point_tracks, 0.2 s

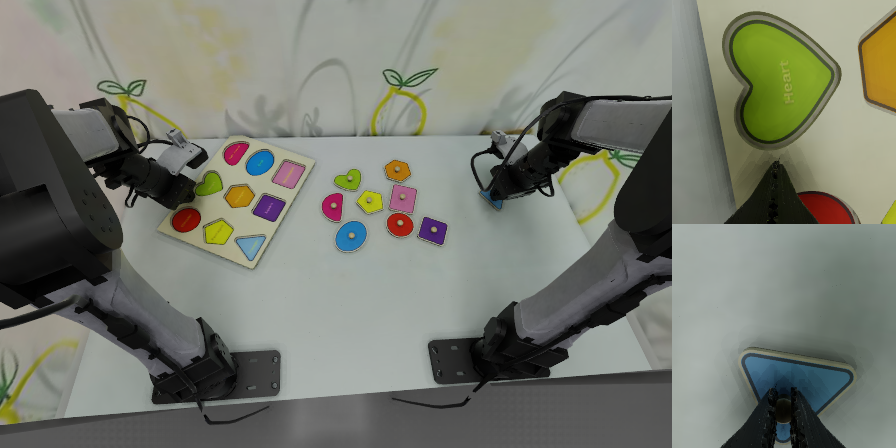R 357 -65 684, -9 33 94, 96 -22 16, 10. L -308 -57 648, 17 21 96, 85 46 -25, 0. Camera 578, 4 -47 -88
0: (533.7, 167.6, 0.572)
1: (490.7, 196.2, 0.682)
2: (502.4, 193.5, 0.687)
10: (146.2, 176.4, 0.532)
11: (193.2, 199.1, 0.645)
12: (186.2, 195.0, 0.650)

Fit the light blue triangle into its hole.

0: (546.3, 151.5, 0.533)
1: (500.4, 184.2, 0.644)
2: (508.7, 182.3, 0.647)
10: (148.1, 177.4, 0.538)
11: (193.3, 199.5, 0.652)
12: (186.3, 195.3, 0.657)
